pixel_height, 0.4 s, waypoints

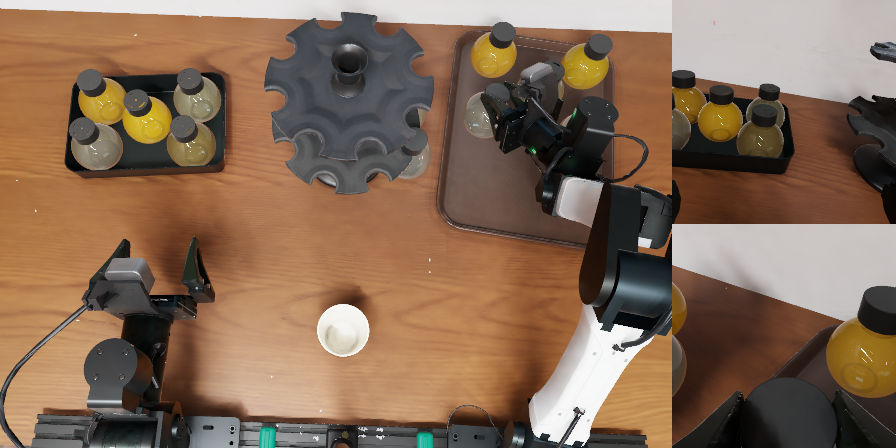R 279 800 505, -47 26 84, 87 2 49, 41. L -220 712 213, 3 8 100, 99 -16 -1, 93. Camera 905, 2 94 33, 100 -2 0

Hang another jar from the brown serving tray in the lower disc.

R496118142505498500494 L161248193
